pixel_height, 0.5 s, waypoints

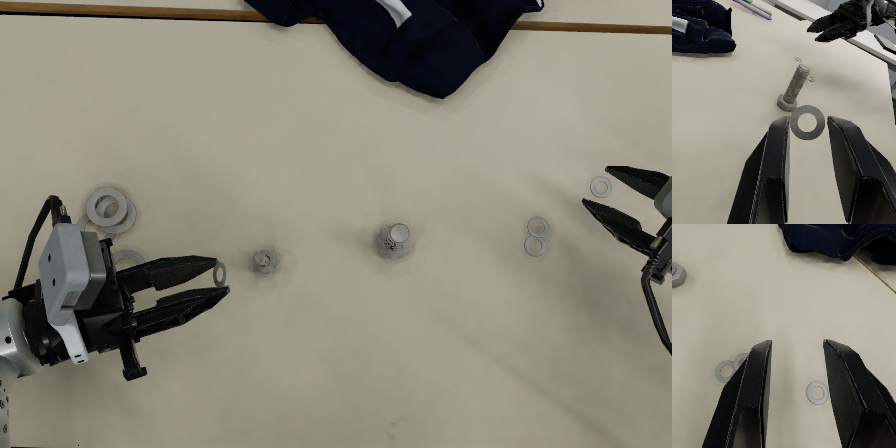R 217 610 107, -67 51 53, 61 -3 79, 26. L -99 589 35, 94 14 32, 35 -41 -85, 18. Camera 683, 0 99 13, 100 0 0

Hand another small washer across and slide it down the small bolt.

R623189042482514484499 L208280073518493516482
